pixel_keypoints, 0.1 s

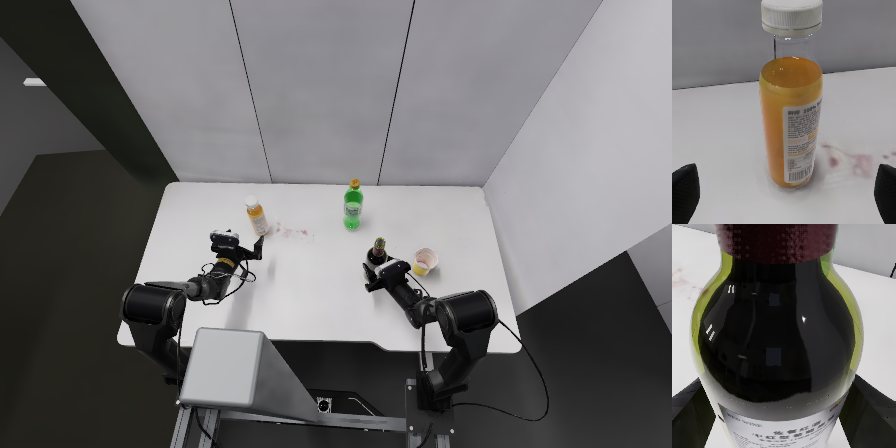R 119 115 1052, -46 -52 72, 87 -42 25, 61. L -280 39 1074, 18 -58 80, 98 17 -9, 99. Camera 1068, 0 -51 -86

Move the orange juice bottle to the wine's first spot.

R562596500534561505544553495 L395554506429520503392510503
